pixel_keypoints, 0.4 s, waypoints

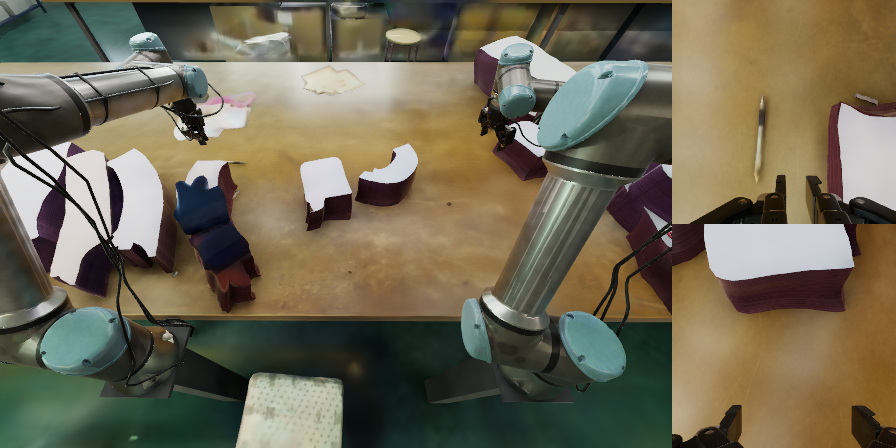R 553 -290 972, 26 50 83, 31 77 -56, 87. L -473 -300 974, 10 59 80, 1 81 -59, 20. Camera 763, 0 -59 -81

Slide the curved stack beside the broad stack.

R604333485605367473609392478 L313353445341400455343395444
